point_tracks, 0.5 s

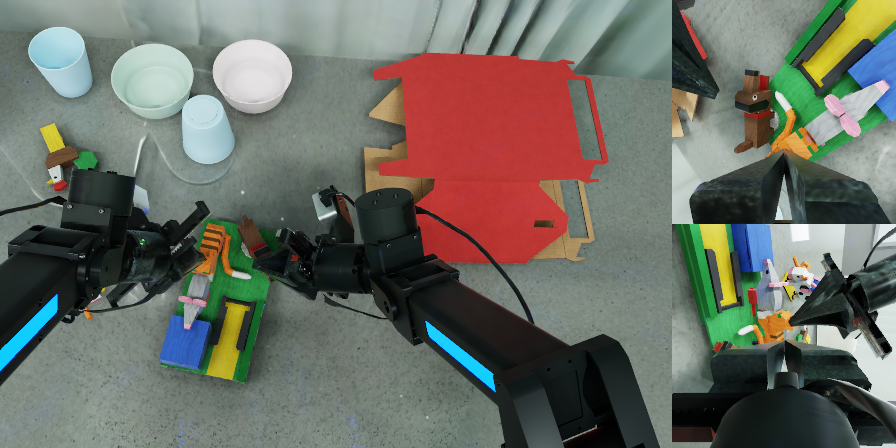R -91 51 769, -89 -1 45, -39 -47 -79, 0. L -172 43 791, 42 5 91, -72 62 30, 0. Camera 853, 8 -40 -91
0: (350.3, 269.6, 0.715)
1: (265.8, 269.1, 0.777)
2: (257.9, 262.2, 0.761)
10: (131.2, 258.1, 0.682)
11: (194.0, 262.8, 0.794)
12: (204.5, 253.2, 0.788)

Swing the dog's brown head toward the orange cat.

0: (386.2, 253.0, 0.757)
1: (302.9, 255.5, 0.818)
2: (296.0, 248.9, 0.802)
10: (131.1, 258.2, 0.682)
11: (193.7, 263.0, 0.793)
12: (204.2, 253.4, 0.787)
